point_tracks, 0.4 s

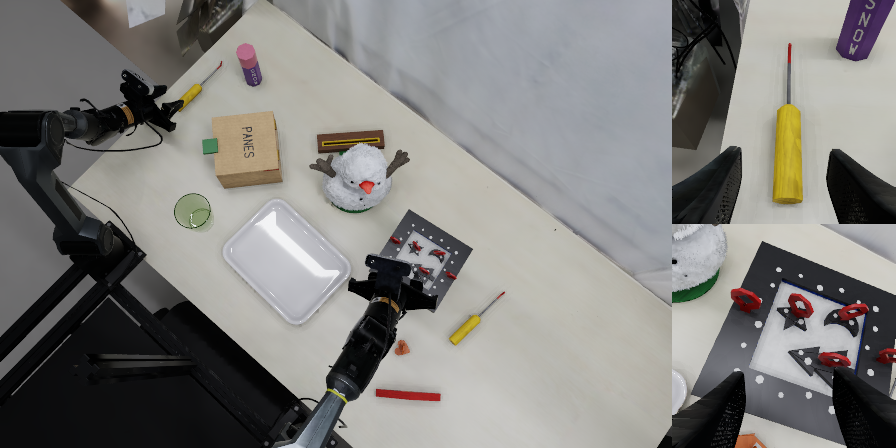R 126 101 1062, 32 -36 88, 95 18 -27, 51. L -402 -307 1323, 53 -46 71, 76 63 -15, 51. Camera 1273, 0 -24 -97
0: (386.1, 306.1, 0.957)
1: (383.3, 272.1, 1.072)
2: (418.8, 279.6, 1.053)
10: (130.8, 112.9, 1.237)
11: (180.7, 106.0, 1.317)
12: (159.8, 88.6, 1.328)

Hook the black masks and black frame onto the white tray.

0: (385.9, 335.4, 0.970)
1: (391.7, 297.1, 1.081)
2: (424.7, 310.2, 1.058)
10: (130.9, 112.1, 1.237)
11: (180.8, 104.9, 1.316)
12: (160.2, 87.6, 1.327)
